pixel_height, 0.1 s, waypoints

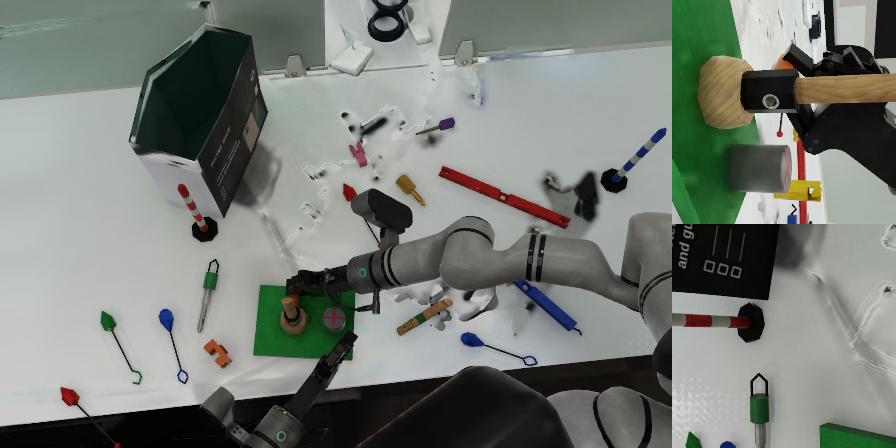R -62 959 255, -71 70 2, 70 71 -4, 13. L 14 917 159, 58 24 78, 14 -97 19, 30. Camera 1017, 0 93 36, 100 0 0

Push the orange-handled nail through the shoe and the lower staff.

R296292058500500500496 L345346100499500499501
